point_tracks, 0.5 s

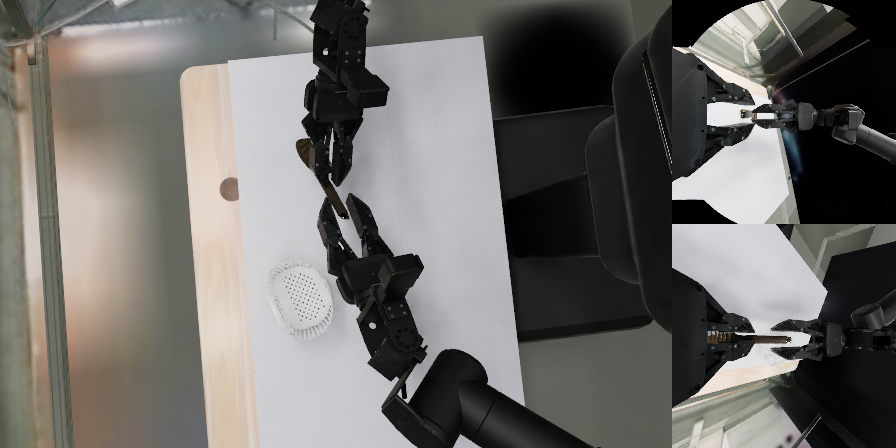R -15 -74 886, -5 84 54, -93 16 -34, 16. L 5 -30 855, -31 -84 45, 93 -16 34, 36. Camera 1031, 0 -7 -100
0: (329.9, 107.6, 0.821)
1: (337.0, 176.7, 0.892)
2: (316.3, 179.7, 0.880)
10: (364.7, 272.0, 0.801)
11: (355.5, 202.0, 0.864)
12: (322.3, 207.4, 0.845)

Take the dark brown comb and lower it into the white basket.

0: (329.8, 107.4, 0.821)
1: (332.3, 177.2, 0.890)
2: (320.8, 178.8, 0.883)
10: (364.1, 271.1, 0.802)
11: (344.2, 203.1, 0.859)
12: (332.4, 205.1, 0.853)
